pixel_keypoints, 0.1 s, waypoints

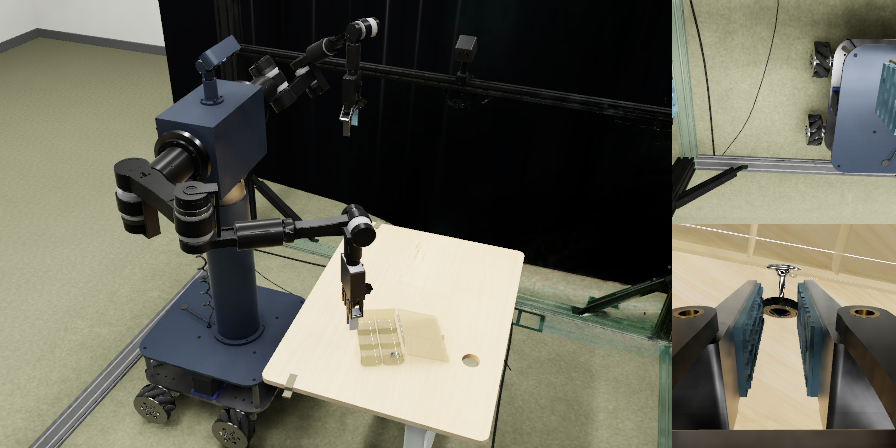R 44 267 1732, 1 83 56, 27 54 -80, 16. L 51 -329 2233, -2 84 55, -32 51 -80, 84. Camera 1278, 0 -83 -56

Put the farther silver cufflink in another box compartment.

R523586510521631507523641511 L516313500510370500519352500
